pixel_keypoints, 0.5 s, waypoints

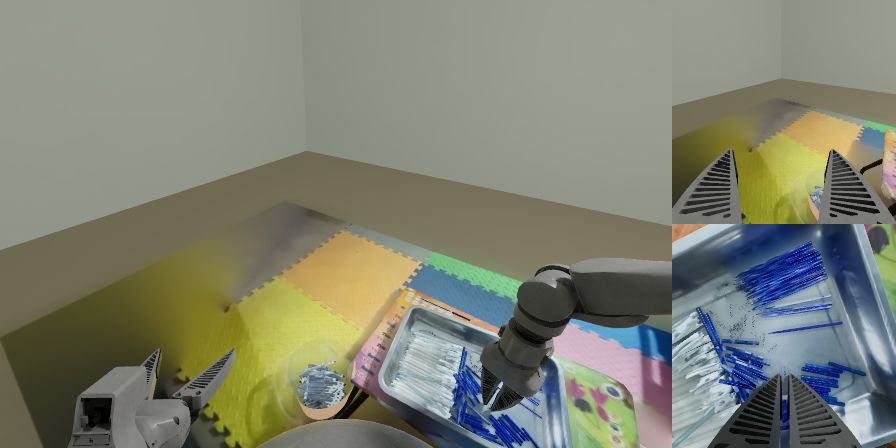R 348 398 605, -1 87 50, 59 41 -70, 8. L -250 235 481, -3 -16 99, 100 0 3, 119. Base. Camera 677, 1 -87 -50

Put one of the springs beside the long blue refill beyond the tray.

R672720517647758519663777512 L318782500398696500323698500 B500500500
